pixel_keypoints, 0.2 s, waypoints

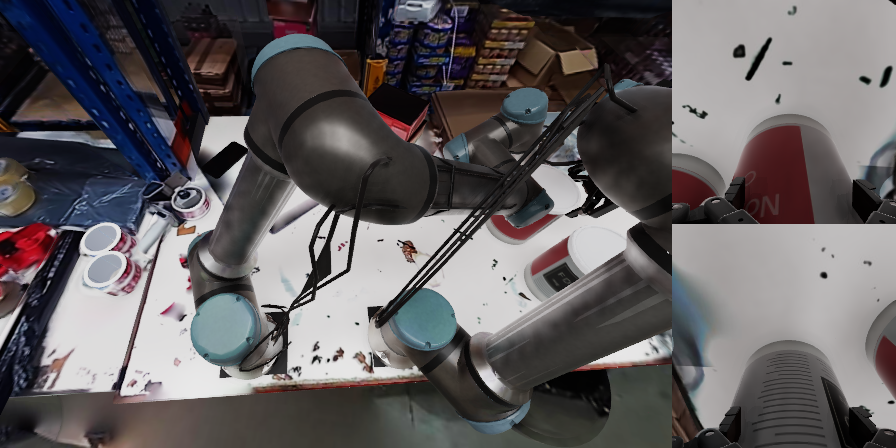R 611 -61 779, -45 43 78, -6 86 -51, 88. L 473 -73 781, 39 49 78, 6 -86 50, 88. Camera 757, 3 -51 -86

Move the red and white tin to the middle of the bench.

R776426492717441493730489493 L680415490671435491680483490
